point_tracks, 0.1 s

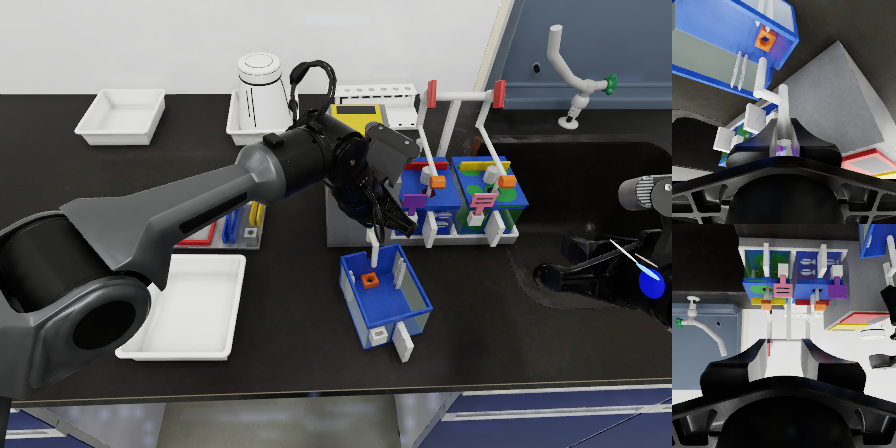R 271 25 421, -7 -28 96, -100 5 -6, 30. L 57 -14 608, 29 29 91, -74 -54 40, 13. Camera 604, 3 -66 -75
0: (694.2, 299.0, 0.306)
1: (610.5, 246.5, 0.423)
2: (565.9, 248.8, 0.420)
10: (353.3, 185.9, 0.499)
11: (364.5, 209.7, 0.615)
12: (380.8, 220.8, 0.602)

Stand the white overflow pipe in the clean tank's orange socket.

0: (693.9, 299.0, 0.307)
1: (610.2, 246.6, 0.423)
2: (565.9, 249.0, 0.420)
10: (354.2, 191.0, 0.521)
11: (363.2, 220.0, 0.634)
12: (373.1, 226.4, 0.626)
